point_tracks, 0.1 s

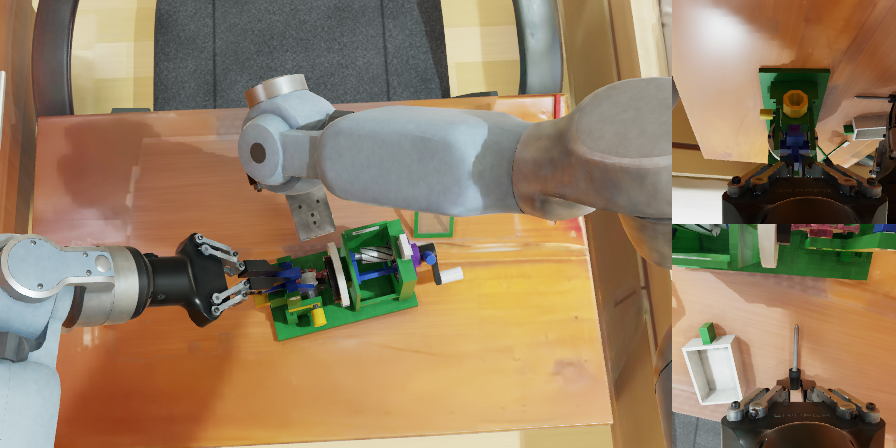R -64 -65 1163, -9 3 100, -95 30 -9, 12. L -58 56 1017, 77 0 64, -25 -92 30, 8. Camera 1099, 0 -31 -95
0: (287.6, 162.0, 1.043)
1: (296.6, 167.1, 1.164)
2: (271.4, 174.9, 1.161)
10: (184.4, 280.7, 0.940)
11: (278.6, 264.4, 1.021)
12: (284.6, 288.7, 1.013)

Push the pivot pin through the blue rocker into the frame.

0: (286.5, 161.0, 1.036)
1: (291.9, 167.4, 1.157)
2: (274.0, 172.9, 1.155)
10: (184.4, 280.7, 0.940)
11: (279.5, 267.8, 1.020)
12: (283.8, 285.3, 1.014)
